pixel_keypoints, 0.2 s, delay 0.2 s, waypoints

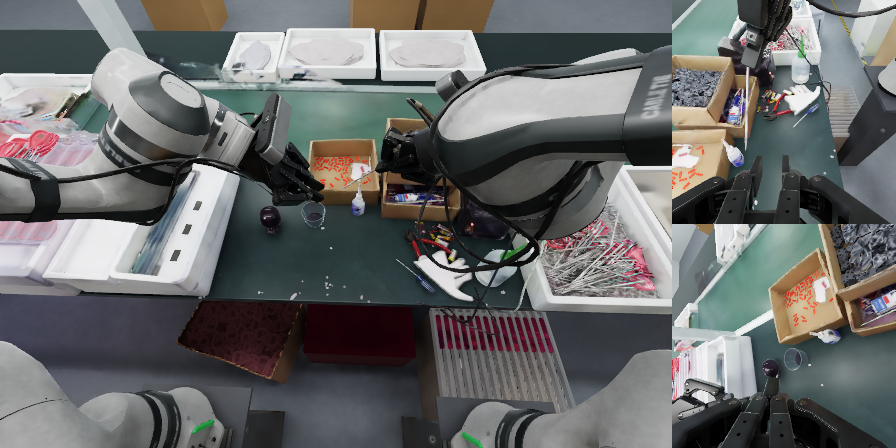R 88 -107 554, -53 4 85, 73 52 44, 2. L -38 -63 582, 72 37 59, -3 86 -50, 25. Camera 702, -2 -52 -85

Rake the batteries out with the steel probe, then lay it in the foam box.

R572346579540380595546389580 L399405462455467469455436478
